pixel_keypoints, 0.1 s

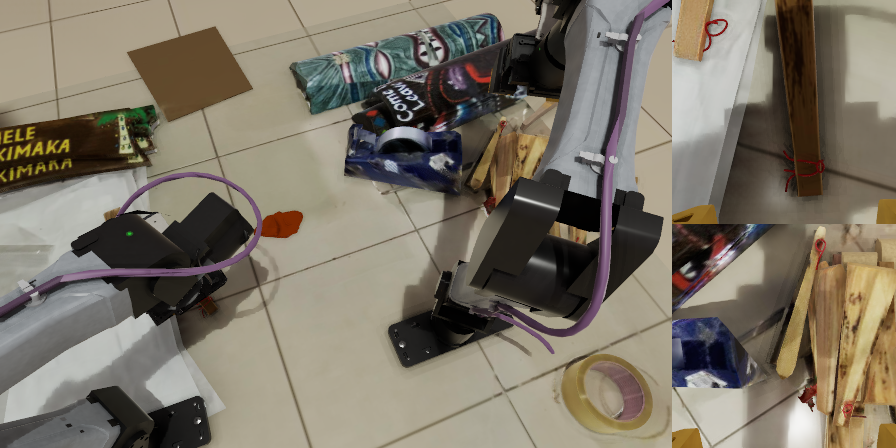R 268 -189 602, 8 5 100, 98 16 -9, 56. L -223 87 624, -29 14 95, 78 -54 32, 52. Camera 697, -1 -50 -86

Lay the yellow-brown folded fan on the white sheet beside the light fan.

R735242492672289494725302491 L350594515369571510329614511
